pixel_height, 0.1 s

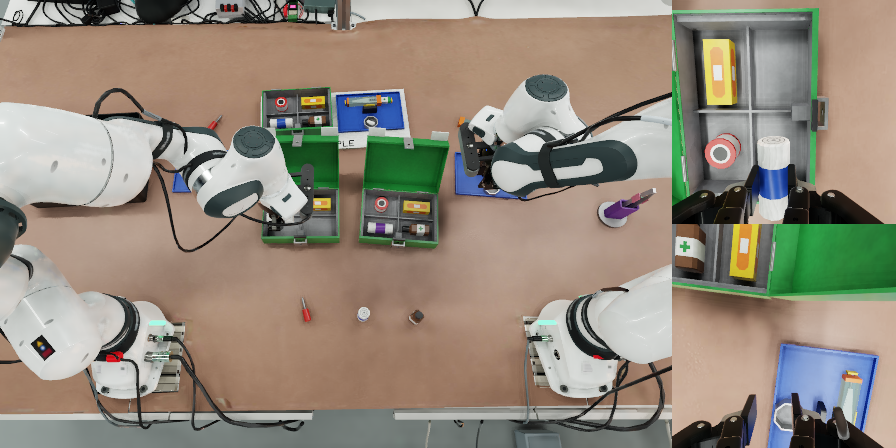R 365 926 464, 0 100 0, -6 0 100, 33. L -151 940 367, -1 100 0, 1 0 -100, 26. Camera 1034, -1 94 35, 100 1 0

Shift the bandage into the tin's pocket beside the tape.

R495173120500495500501 L281216088501501499474
